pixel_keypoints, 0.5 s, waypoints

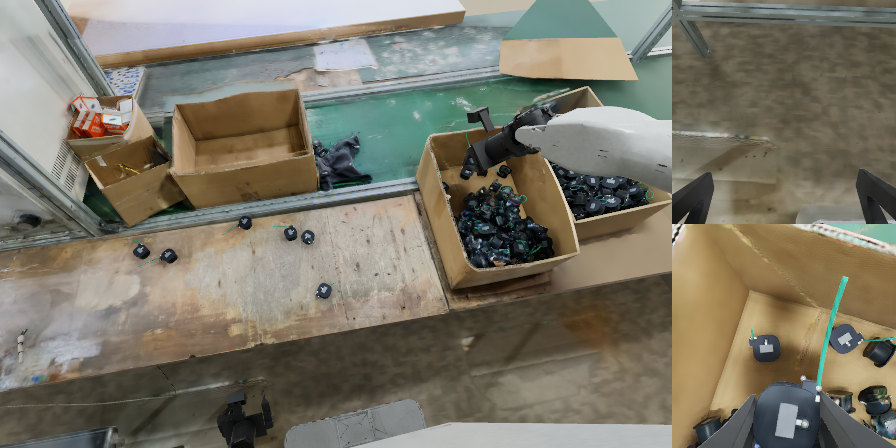R 346 -159 845, -21 12 97, 88 -40 24, 35. L -244 502 928, -14 -21 97, 98 -19 10, 89. Base. Head -12 58. Camera 837, -1 -51 -86

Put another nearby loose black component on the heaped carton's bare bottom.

R671407608637429600643424589 L408821500 B500500500
